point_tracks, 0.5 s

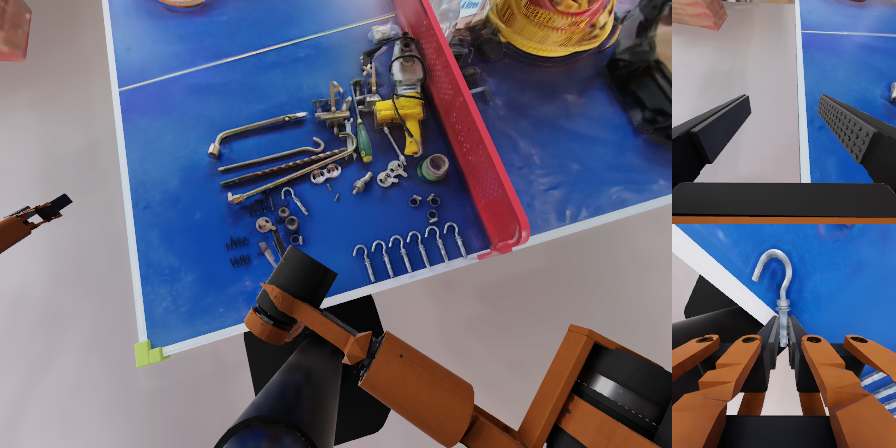R -56 185 614, 6 22 97, 53 -84 16, 9. L -602 -41 562, -16 -50 85, 95 -31 -1, 72. Base. Camera 651, -5 -23 -97
0: (301.8, 309.2, 0.497)
1: (308.0, 310.2, 0.611)
2: (314.8, 299.1, 0.616)
10: (-3.6, 234.9, 0.459)
11: (69.9, 197.5, 0.561)
12: (28.5, 211.4, 0.562)
base: (0.000, 0.000, 0.000)

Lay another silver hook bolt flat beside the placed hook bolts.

0: (297.0, 310.4, 0.466)
1: (304.7, 310.5, 0.581)
2: (311.1, 300.0, 0.585)
10: (-3.5, 234.9, 0.459)
11: (69.8, 197.5, 0.561)
12: (28.5, 211.3, 0.562)
